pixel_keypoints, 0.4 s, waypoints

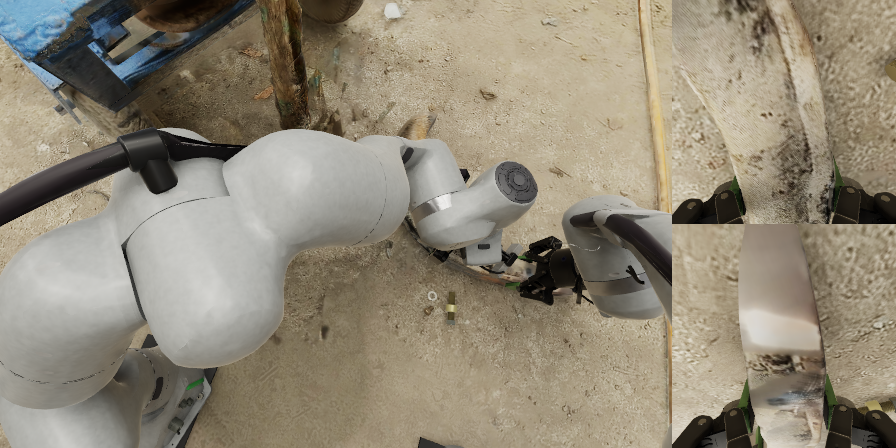R 396 109 815, -36 20 91, -35 88 -33, 58. L 248 48 849, -2 32 95, -64 72 -26, 65. Camera 838, 0 -32 -95

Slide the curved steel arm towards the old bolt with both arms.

R730567500682563492678586508 L627508499603543506614521493
